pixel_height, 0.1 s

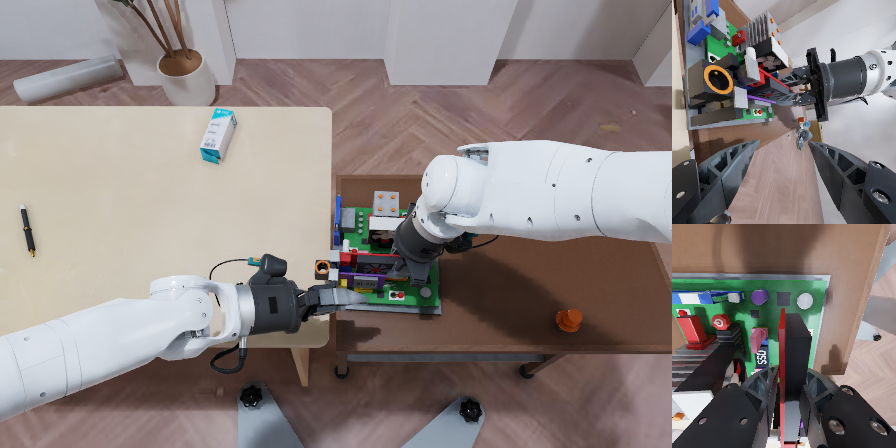R 101 726 347, -27 96 1, -5 0 -100, 18. L 16 679 259, 90 37 22, 41 -90 -16, 66. Camera 814, 0 86 51, 100 0 0

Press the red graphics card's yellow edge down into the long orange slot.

R392268082500500500482 L346303136500500500501
